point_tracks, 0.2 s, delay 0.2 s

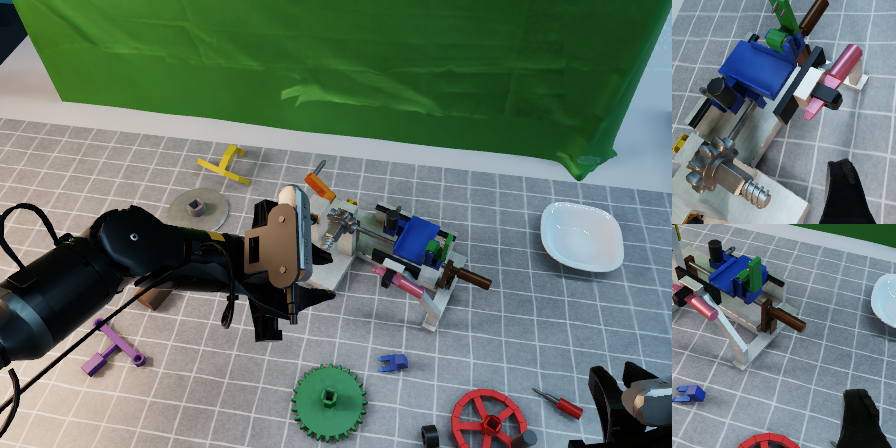R 247 137 420, -2 -40 92, 99 -12 -3, 20. L -19 59 541, 72 18 67, 6 95 -32, 35. Camera 661, 0 -58 -82
0: (724.6, 511.9, 0.310)
1: (596.1, 384.2, 0.420)
2: (642.9, 379.0, 0.419)
10: (226.5, 262.9, 0.460)
11: (320.5, 301.0, 0.532)
12: (318.2, 252.9, 0.549)

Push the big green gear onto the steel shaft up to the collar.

10: (264.4, 336.2, 0.455)
11: (317.2, 379.0, 0.546)
12: (342.3, 335.4, 0.551)
